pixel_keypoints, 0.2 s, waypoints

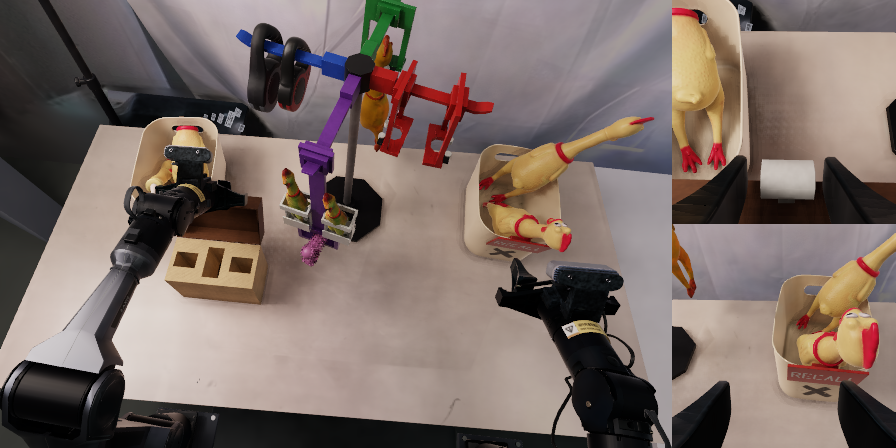R 318 71 622, 5 -55 83, 100 8 -1, 60. L -242 -72 790, 5 -26 96, 100 10 -2, 46. Camera 902, 2 -44 -90

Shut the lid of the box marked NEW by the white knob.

R735655500674564500727570500 L356465500385447500374445499
